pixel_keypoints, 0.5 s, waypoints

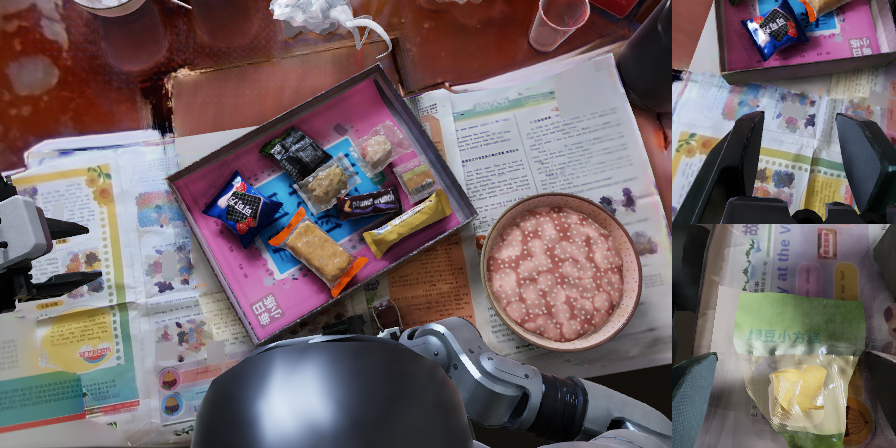R -3 177 678, -64 33 69, -24 -94 23, 81. L -246 30 566, 63 -5 77, 34 91 -22, 41. Camera 713, 0 -21 -98

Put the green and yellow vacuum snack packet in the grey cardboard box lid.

R569702504505785506486672500 L123566500258586501243506499
